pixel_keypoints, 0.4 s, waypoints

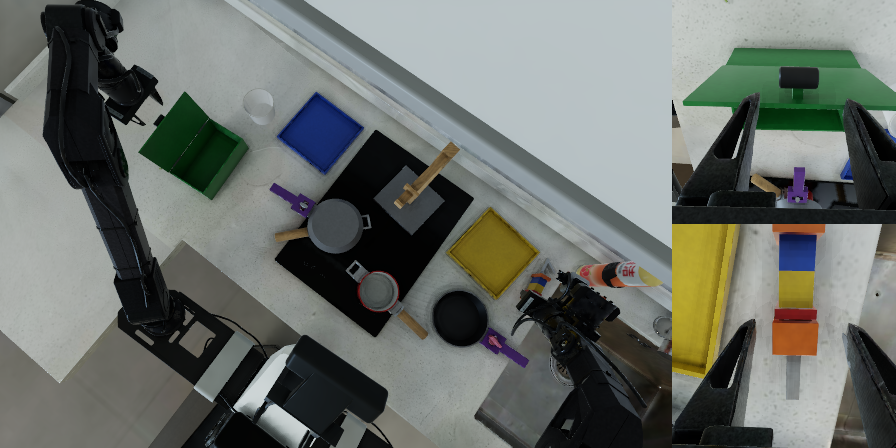R 459 176 840, 22 -17 96, 85 52 -10, 52. L -387 -232 758, -1 16 99, 53 -84 14, 48. Camera 900, 0 -17 -99

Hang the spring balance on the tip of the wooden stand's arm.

R714644512684600510709622511 L280286500325312501304355500
